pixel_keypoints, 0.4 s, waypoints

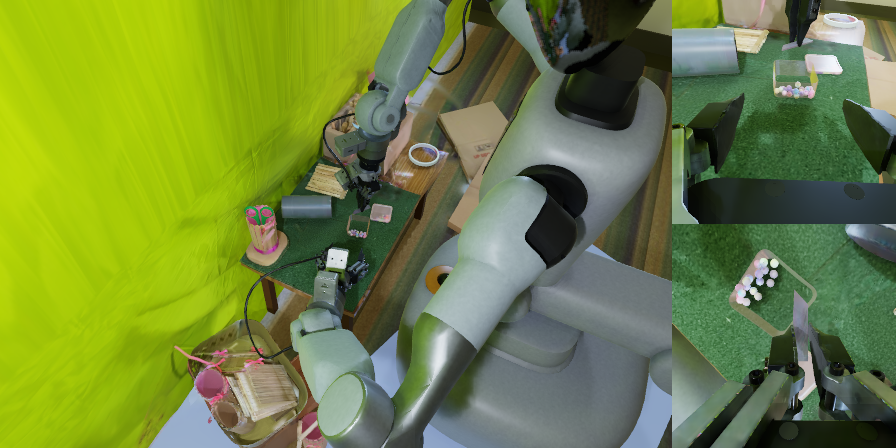R 65 -42 1312, -9 67 73, -45 -68 57, 10. L 26 58 1225, 21 -52 83, 97 17 -14, 70. Camera 1042, 0 -64 -77

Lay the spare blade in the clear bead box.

R529432492526489494521480490 L500580500531542500492531500
